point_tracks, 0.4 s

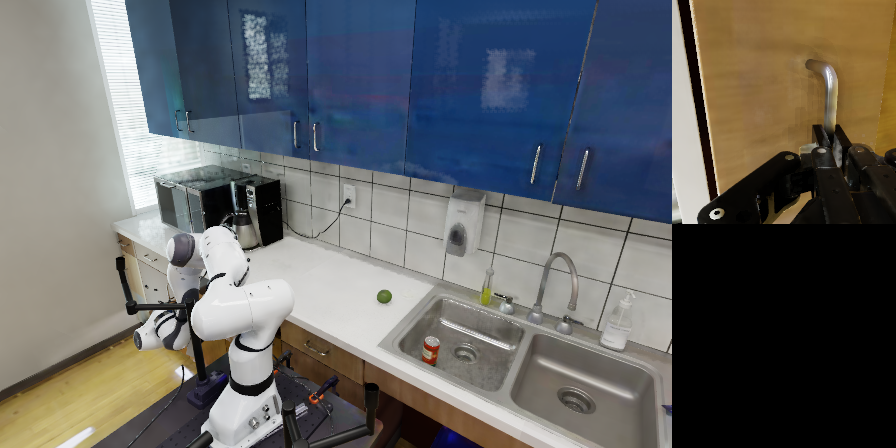R -523 447 1602, 55 9 83, -24 97 5, 9. Camera 1080, 0 -93 -37
0: (191.7, 330.8, 1.502)
1: (216.5, 323.5, 1.601)
2: (215.1, 329.8, 1.602)

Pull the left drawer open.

0: (170.7, 341.4, 1.433)
1: (197.1, 336.0, 1.534)
2: (195.7, 340.7, 1.534)
